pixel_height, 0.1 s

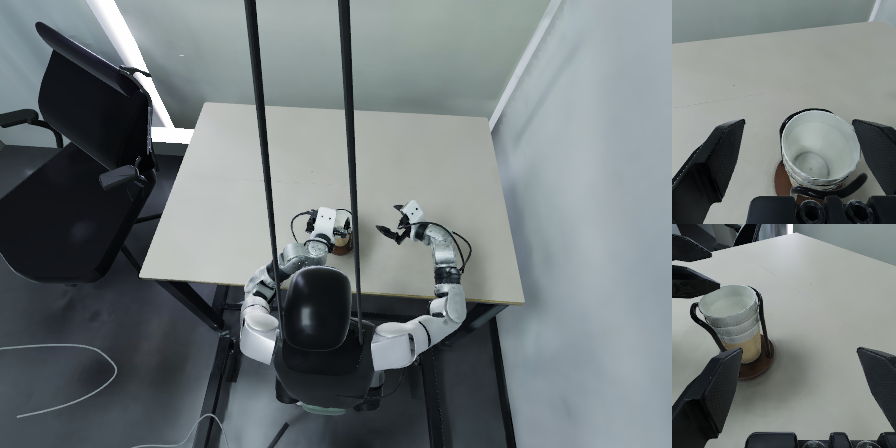R 162 880 540, -72 33 61, 65 0 76, 82. L 5 865 538, 25 34 91, 96 2 -28, 81. Camera 1029, 1 86 51, 100 -1 0

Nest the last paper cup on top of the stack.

R388218150500500500501 L326214192500521499501
